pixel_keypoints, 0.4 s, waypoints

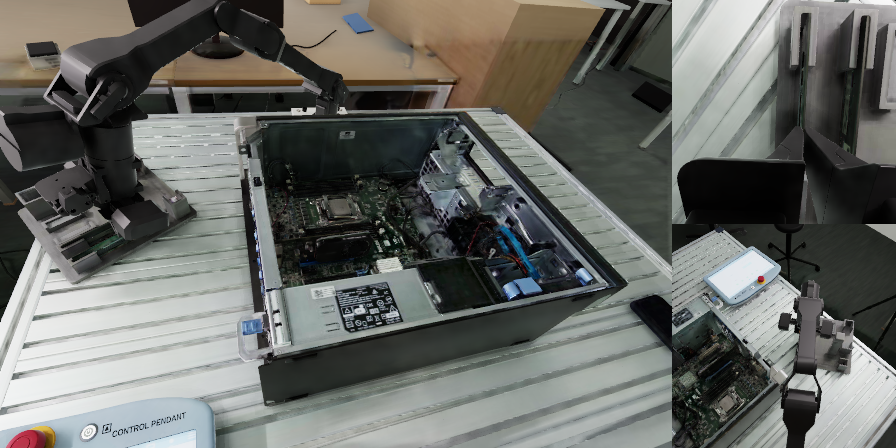R -349 10 530, -28 77 58, -76 -54 36, 0. Camera 483, 13 -66 -74

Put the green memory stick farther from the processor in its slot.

R275376436283490431276480433
